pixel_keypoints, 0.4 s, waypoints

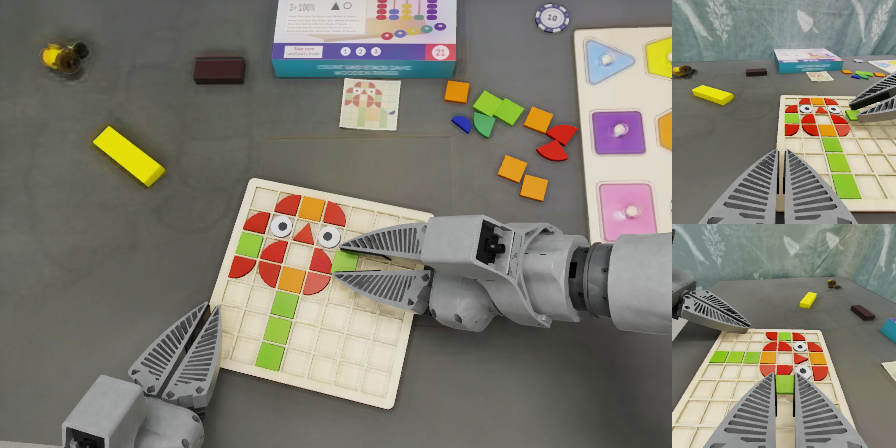R 16 42 607, -74 0 67, 23 -94 26, 22. L -139 103 615, 25 -61 75, 96 21 -15, 6. Camera 623, -9 -28 -96

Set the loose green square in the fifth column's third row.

R616570510515586510522535508 L319781500383644500364637499
